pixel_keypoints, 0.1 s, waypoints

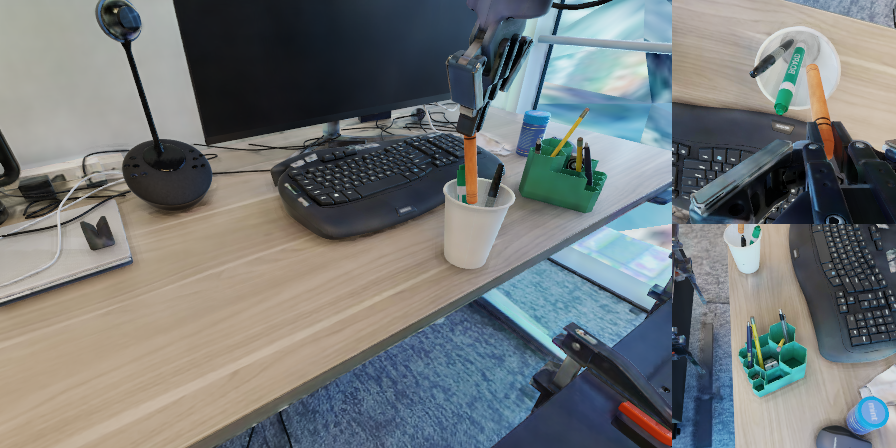R 158 -119 420, -3 74 67, -70 46 -54, 14. Camera 330, -3 -85 -53

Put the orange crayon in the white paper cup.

R657247567631396545623405564
